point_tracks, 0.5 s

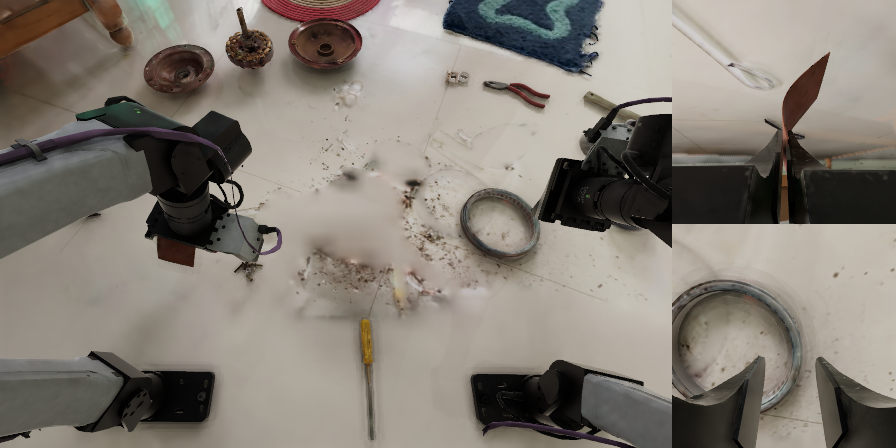R 385 -23 537, 13 -19 97, 98 19 -9, 41. L -269 12 494, -32 37 87, -19 87 -45, 3. Camera 551, 0 -41 -91
0: (598.6, 223.5, 0.420)
1: (532.3, 208.1, 0.540)
2: (567.8, 214.5, 0.534)
10: (159.7, 199.1, 0.389)
11: (170.6, 237.6, 0.489)
12: (176.6, 225.5, 0.499)

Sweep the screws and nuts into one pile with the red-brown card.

0: (598.5, 223.6, 0.420)
1: (532.5, 208.3, 0.540)
2: (567.5, 214.6, 0.534)
10: (128.0, 182.9, 0.421)
11: (132.6, 247.1, 0.484)
12: (141.3, 239.7, 0.500)
